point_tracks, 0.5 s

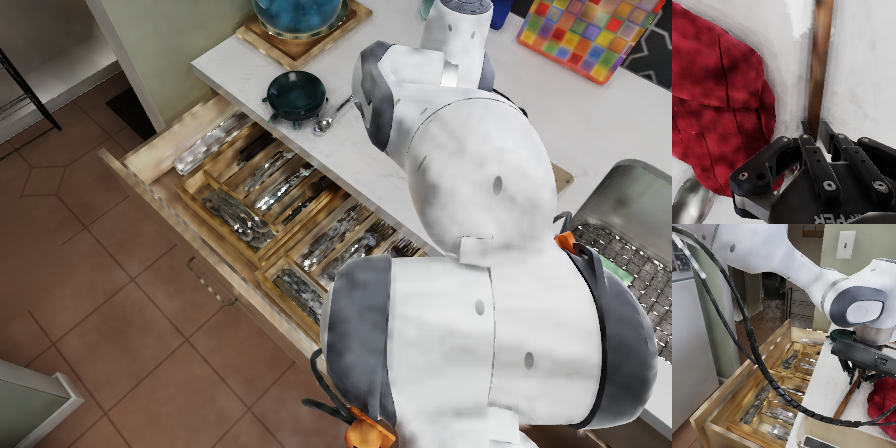R 157 -142 891, -3 43 90, -87 44 -23, 20. Camera 952, -2 -49 -87
0: (428.4, 112.4, 0.783)
1: (423.9, 147.9, 0.896)
2: (407.1, 156.1, 0.886)

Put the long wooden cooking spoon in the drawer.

0: (428.9, 98.0, 0.748)
1: (419.8, 138.9, 0.859)
2: (411.1, 143.0, 0.854)
